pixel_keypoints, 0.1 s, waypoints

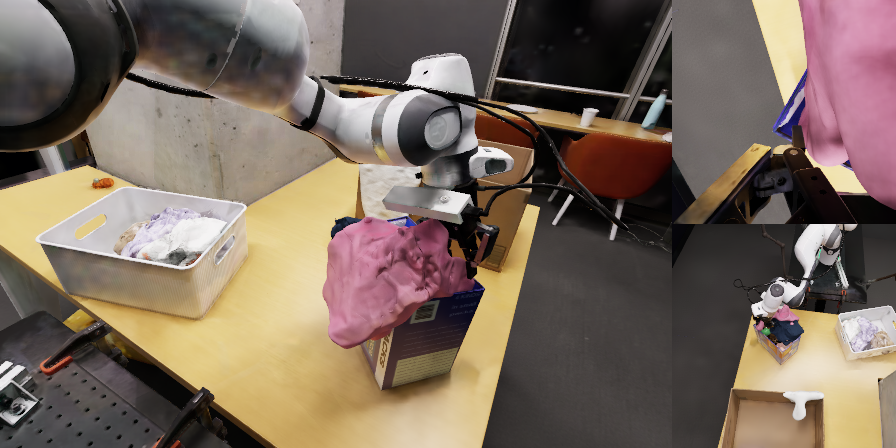R 219 78 626, 22 89 39, -64 -17 75, 42. Camera 626, 5 -85 -52

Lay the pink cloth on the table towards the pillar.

R615473501627567527616563476
